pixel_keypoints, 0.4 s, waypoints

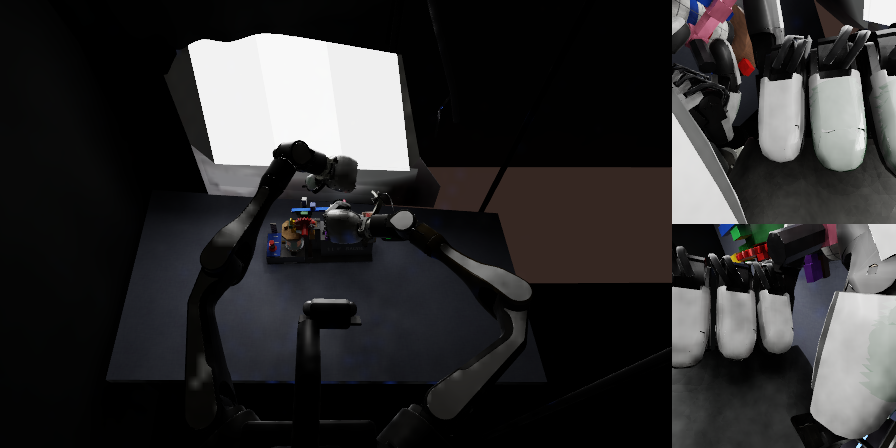R 26 -16 1172, -4 8 100, 100 -2 4, 25, tips 29 99 70, 32 49 74, 19 75 5, 35 73 -7, 50 72 -24. L -33 -109 1146, -22 58 78, 95 -6 32, 46, tips 37 -114 67, 38 -42 70, 19 -76 8, 34 -73 -5, 46 -74 -24. Camera 1137, 2 -57 -82

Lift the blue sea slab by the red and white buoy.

R513483458499489462519491463t500499500i500500500r500500500 L452428463465452477449455494t501509499i500492499m500500500
